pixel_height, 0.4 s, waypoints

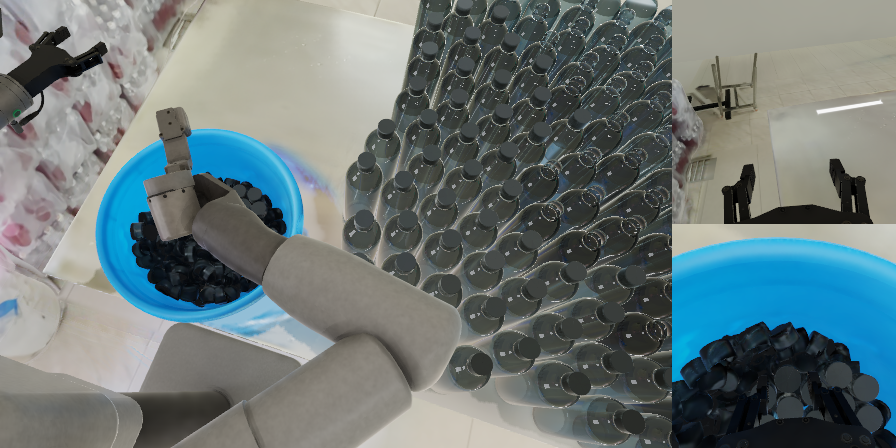R -246 712 336, -16 87 47, 95 0 31, 37. L -442 568 556, 42 21 88, 90 0 -43, 72. Camera 799, -1 93 36, 100 1 0

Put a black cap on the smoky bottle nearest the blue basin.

R208192073500500500499
